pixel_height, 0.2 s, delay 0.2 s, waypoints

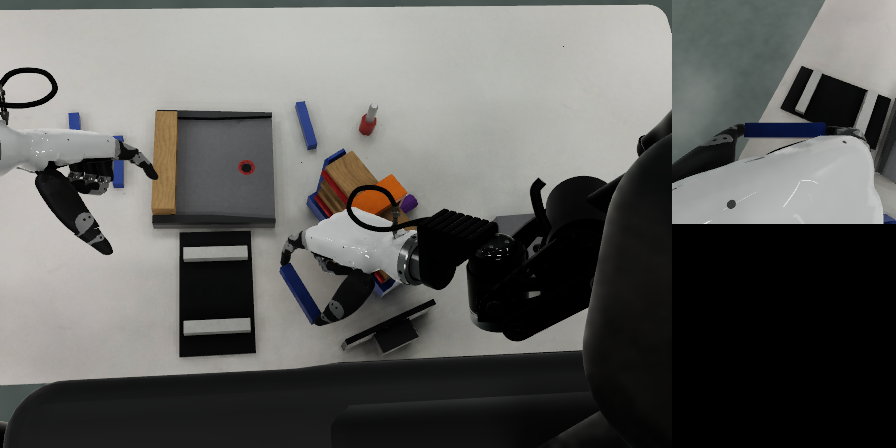R 73 756 245, -53 76 -38, -51 7 86, 73, tips -35 96 226, -26 185 201, -40 120 159, -60 125 150, -80 130 142. L -125 702 306, 71 57 -41, 32 25 91, 93, tips 34 83 226, 22 197 199, 41 123 159, 61 128 151, 82 134 144. Camera 879, 13 91 40, 99 -14 0

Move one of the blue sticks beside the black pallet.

R301306077505495500455t500500500i500500500
